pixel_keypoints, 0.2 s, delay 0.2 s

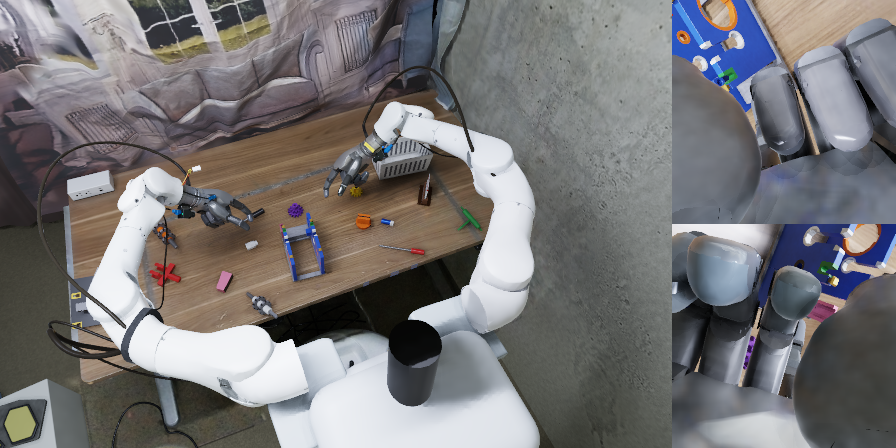R 8 -84 1303, -19 98 -7, 34 0 -94, 95, tips -64 -112 231, -66 -225 230, -8 -128 156, 13 -124 144, 20 -139 139. L -257 6 1233, 57 79 23, -7 -23 97, 75, tips -65 132 228, -65 220 225, -16 144 139, 0 148 130, 17 150 127. Camera 1238, 0 -55 -83

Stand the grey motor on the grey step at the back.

R511399500 L370475479395520492389540488
